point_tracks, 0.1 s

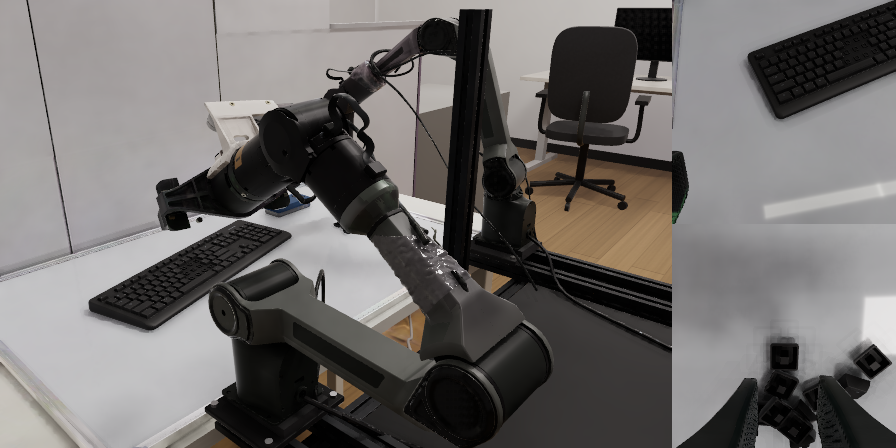R 5 -51 1263, -2 92 38, 65 -27 71, 26. L -153 -18 670, -56 28 78, 76 -19 61, 100. Camera 480, 0 -93 -36
0: (339.4, 149.2, 1.218)
1: (331.4, 203.7, 1.247)
2: (344.7, 198.7, 1.279)
10: (252.4, 173.6, 0.576)
11: (251.5, 200.8, 0.707)
12: (160.0, 218.7, 0.633)

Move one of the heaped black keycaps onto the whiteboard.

0: (339.0, 149.4, 1.219)
1: (330.8, 203.9, 1.248)
2: (343.9, 199.0, 1.281)
